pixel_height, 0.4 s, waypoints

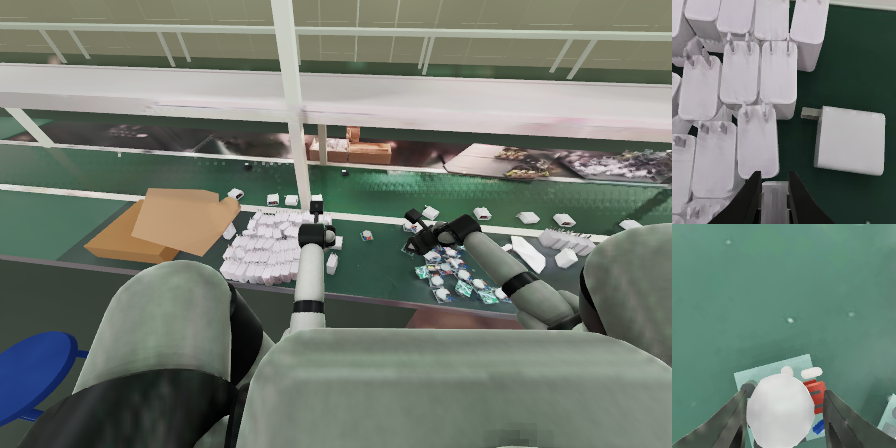R 274 606 485, -30 87 40, 80 0 60, 37. L -58 568 499, -1 74 67, 100 1 1, 13. Base. Camera 669, 0 72 70, 100 0 0

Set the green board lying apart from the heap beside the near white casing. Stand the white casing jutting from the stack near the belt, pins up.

R411245062500500500463 L320236100499501499487 B500500500
